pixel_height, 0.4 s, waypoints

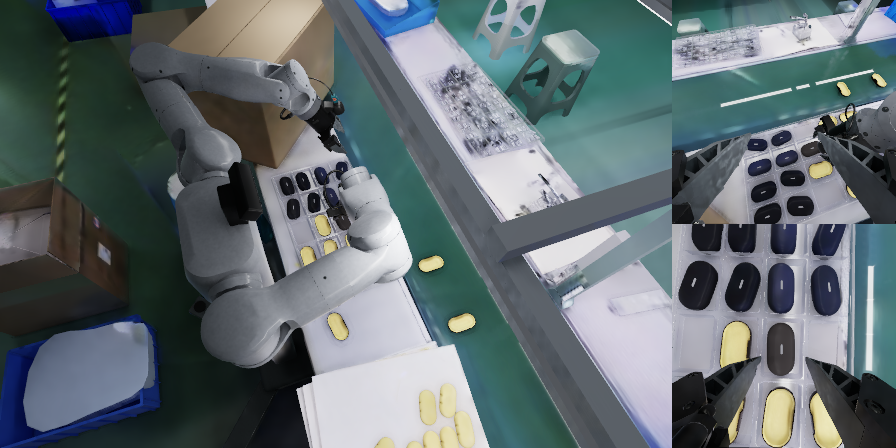R 33 1031 638, -11 96 26, 93 1 37, 54. L 18 808 752, 57 82 4, 8 -1 -100, 83. Camera 1087, 0 86 50, 100 0 0

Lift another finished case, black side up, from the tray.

R344221018497498498499
